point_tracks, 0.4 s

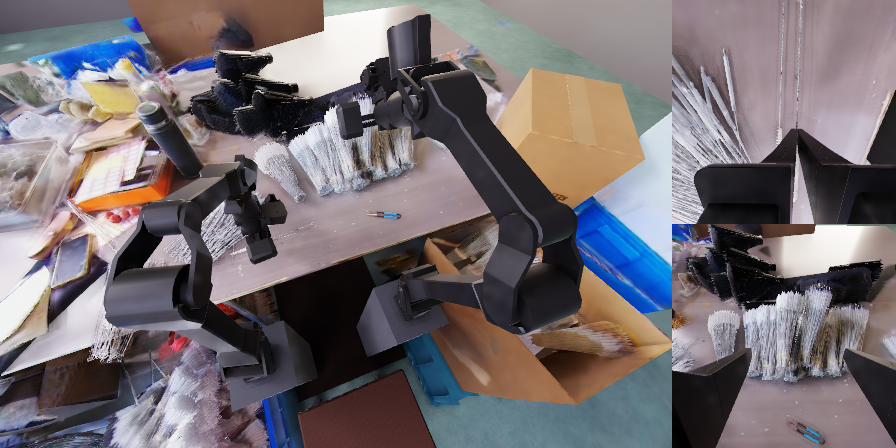R 79 -234 525, -23 -32 92, 95 -27 14, 86. L -201 45 645, 0 54 84, 42 77 -49, 0. Camera 621, -1 -52 -85
0: (397.3, 111.0, 0.414)
1: (349.3, 122.3, 0.517)
2: (394.3, 112.2, 0.532)
10: (247.6, 215.6, 0.544)
11: (262.6, 243.8, 0.640)
12: (260.6, 237.9, 0.650)

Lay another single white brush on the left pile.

0: (397.3, 111.1, 0.414)
1: (349.3, 122.3, 0.517)
2: (394.3, 112.1, 0.532)
10: (204.3, 215.6, 0.495)
11: (228.8, 245.5, 0.592)
12: (225.4, 239.9, 0.601)
